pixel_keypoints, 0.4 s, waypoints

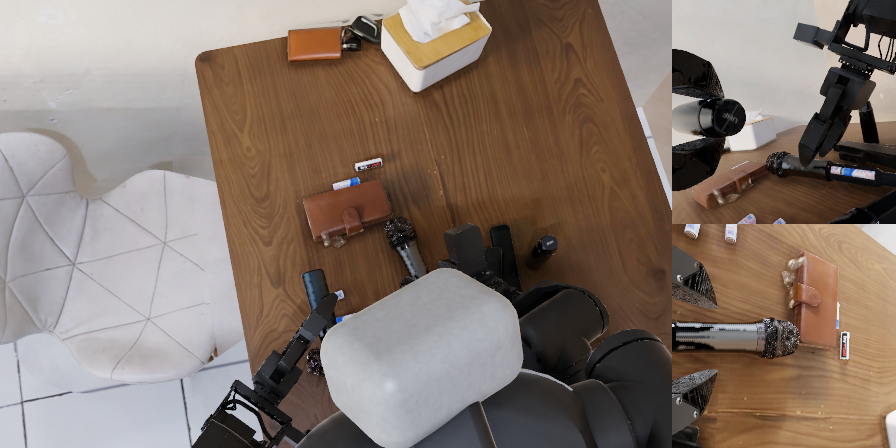R 148 82 1414, -34 -21 92, 90 -37 25, 62. L -10 120 1283, 56 -75 35, -19 30 94, 35. Camera 1408, 0 -31 -95

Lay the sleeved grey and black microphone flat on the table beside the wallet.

R612596517561580516599555515 L449710499493618486496614511
